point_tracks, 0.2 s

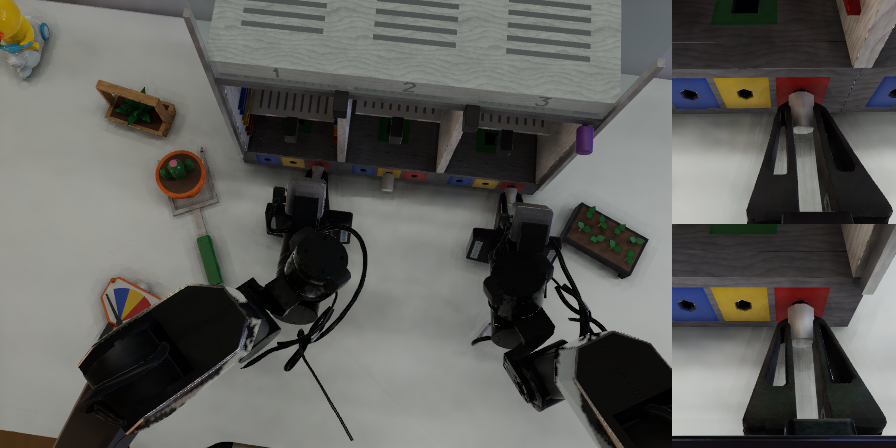R 228 -28 867, 11 -81 58, 99 11 -4, 14. L -26 -58 875, 12 -81 57, 99 12 -3, 14. Camera 855, 0 -26 -97
0: (514.0, 281.4, 0.798)
1: (497.3, 201.3, 0.868)
2: (523.3, 204.3, 0.867)
10: (303.4, 256.1, 0.806)
11: (329.2, 181.3, 0.874)
12: (303.7, 178.2, 0.875)

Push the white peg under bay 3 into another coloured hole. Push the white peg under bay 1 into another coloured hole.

0: (511.8, 296.2, 0.786)
1: (498.9, 216.3, 0.859)
2: (514.4, 218.0, 0.858)
10: (300.7, 271.8, 0.794)
11: (321.6, 196.5, 0.866)
12: (306.5, 194.7, 0.867)
